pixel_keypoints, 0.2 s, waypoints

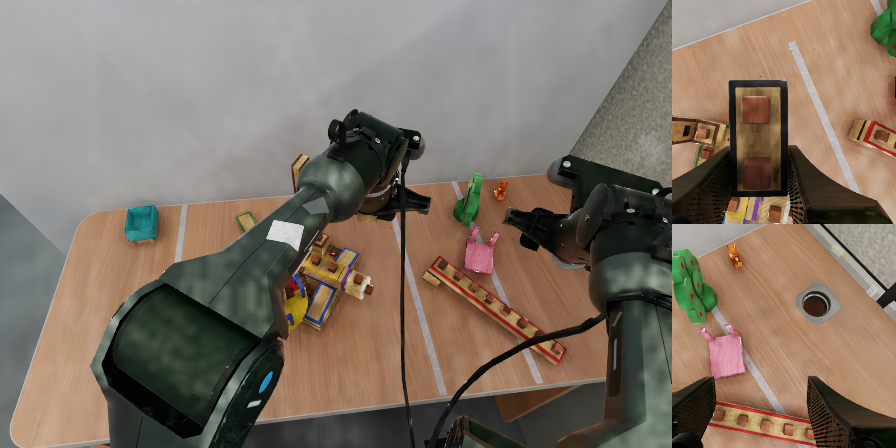R 313 28 552, 24 12 96, 89 37 -27, 57. L 51 -24 605, 8 25 97, 97 20 -13, 31. Camera 657, 0 -60 -80

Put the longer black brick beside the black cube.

R751517501689513502749546499 L564444620564488598553484592
